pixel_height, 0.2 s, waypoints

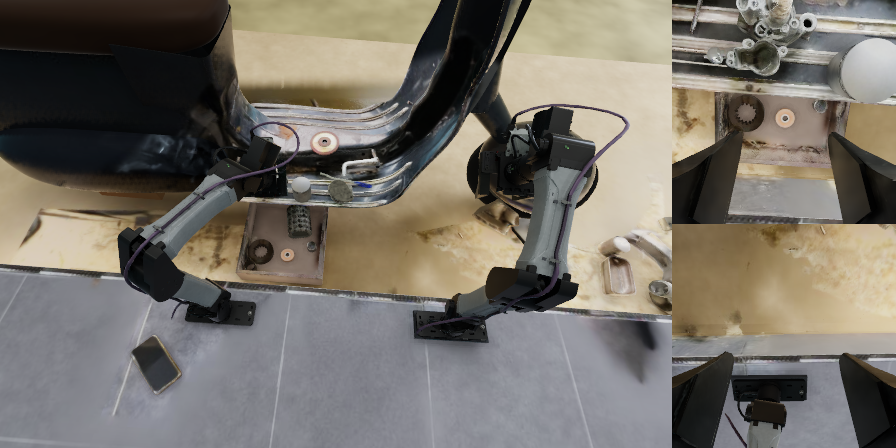R 408 635 441, 4 89 45, 100 -1 -7, 87. L -189 748 531, 0 77 64, 100 -2 2, 69. Camera 866, 1 87 49, 100 -1 0

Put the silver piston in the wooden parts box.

R496194231 L296183150484452504513
